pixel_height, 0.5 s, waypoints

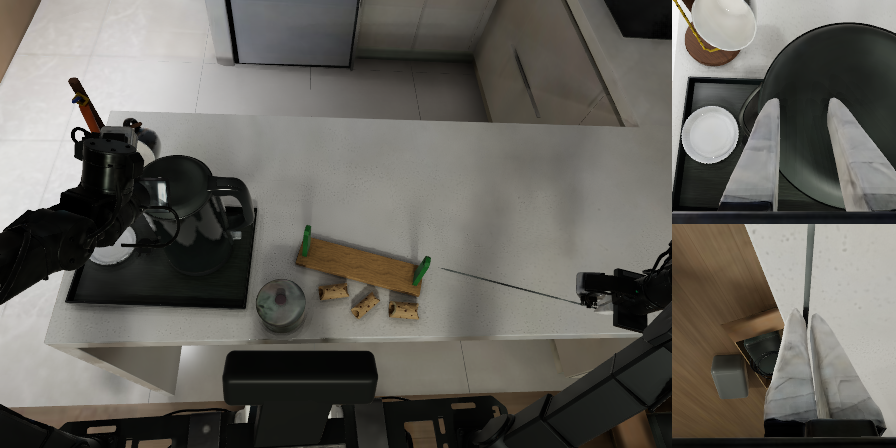R 589 759 259, 5 99 12, 24 -13 96, 3. L -261 606 401, -3 64 77, 100 0 4, 28. Camera 871, 8 87 48, 100 -9 0

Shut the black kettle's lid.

R601308112500500500497 L144174291501502500499
